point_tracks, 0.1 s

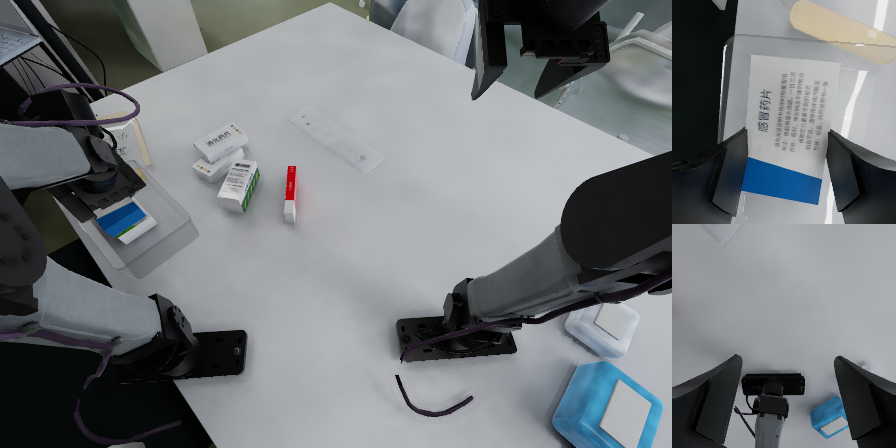R 239 -190 400, -5 8 100, 100 -3 5, 87. L -454 -43 578, -64 10 76, 57 -61 55, 68. Camera 552, 3 -53 -85
0: (588.9, 17.6, 0.280)
1: (471.5, 86.6, 0.397)
2: (546.5, 85.8, 0.403)
10: (111.3, 191.5, 0.487)
11: (129.6, 190.7, 0.603)
12: (85.6, 215.6, 0.554)

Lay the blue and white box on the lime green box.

0: (589.1, 17.6, 0.280)
1: (471.5, 86.6, 0.397)
2: (546.6, 85.8, 0.402)
10: (115.5, 193.4, 0.495)
11: (131.4, 194.6, 0.609)
12: (93.3, 215.9, 0.566)
